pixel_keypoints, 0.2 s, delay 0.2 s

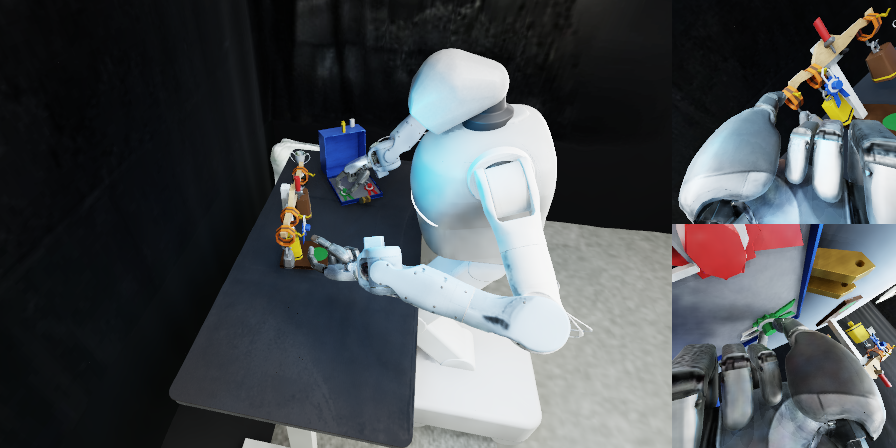R 35 -133 1556, -33 89 30, 75 45 -49, 17, tips -51 -81 195, -47 -103 195, -27 -76 98, -7 -80 92, 11 -87 83. L -55 52 1020, -61 -70 38, -17 59 79, 38, tips -50 73 198, -49 120 198, -22 76 100, -3 78 94, 16 85 83. Camera 973, 0 -74 -67

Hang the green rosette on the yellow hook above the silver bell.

R519404495507446492511448497 L507581500478539503480519497t500500500i500499500l500500500
